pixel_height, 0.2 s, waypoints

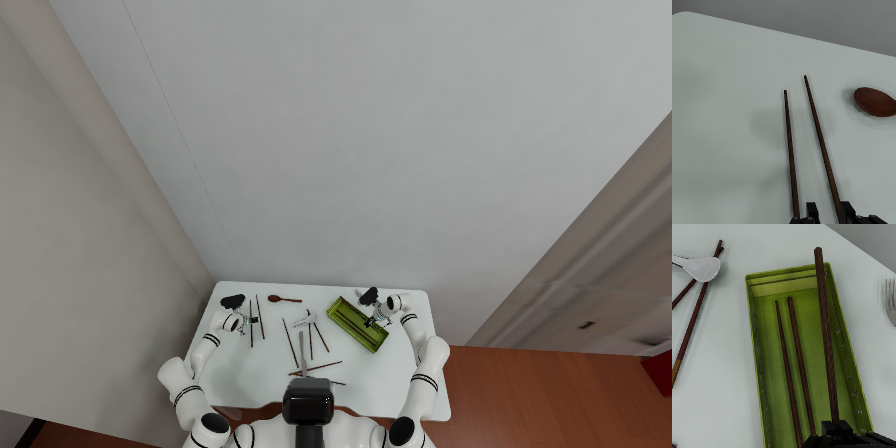R 141 1210 546, -25 95 18, 72 6 69, 5. L -397 1227 560, -1 91 41, 98 -7 19, 22. Camera 1306, 0 72 70, 100 0 0

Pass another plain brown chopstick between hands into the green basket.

R368324078502492496495 L250322054501498503501
